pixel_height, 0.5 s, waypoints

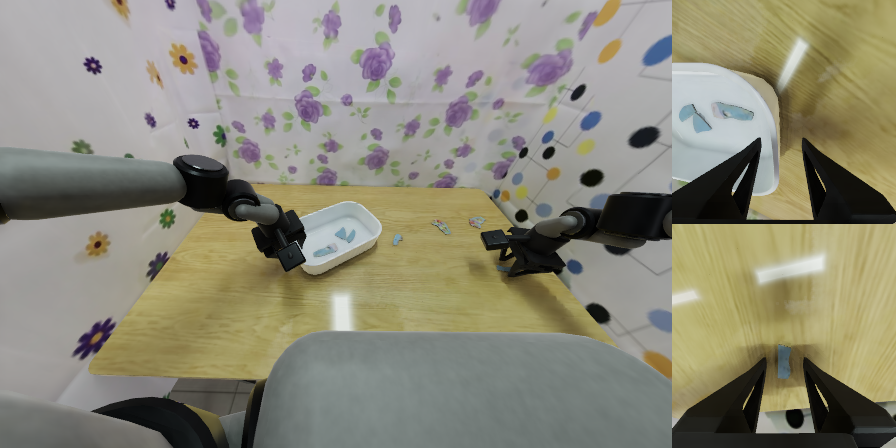R 452 420 263, 0 100 2, 16 -2 99, 45. L -111 383 283, 15 99 7, -85 16 -50, 50. Base. Camera 436, 1 71 70, 100 -1 0

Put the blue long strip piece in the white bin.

R508267012499500500498 L290250052500500500501
